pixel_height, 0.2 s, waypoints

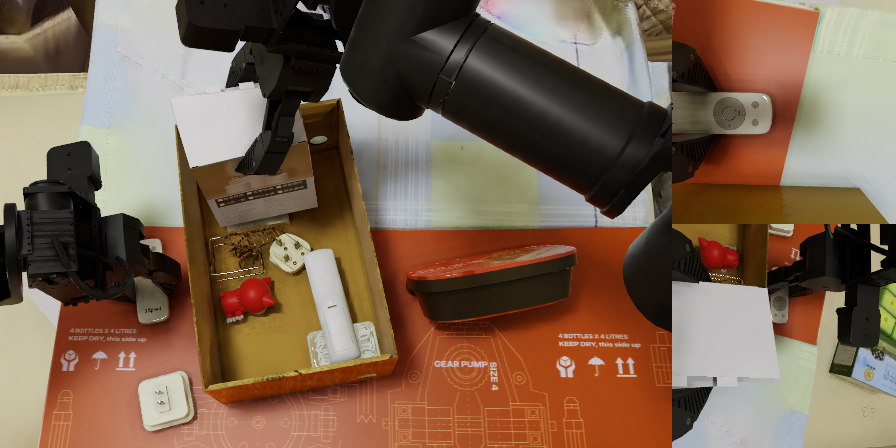R -125 676 368, -47 87 -12, -22 1 98, 80. L -258 834 241, 5 100 1, 98 -5 19, 39. Camera 851, -3 93 36, 100 3 0

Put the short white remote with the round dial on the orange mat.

R242146158500499500461 L150287017500500500461
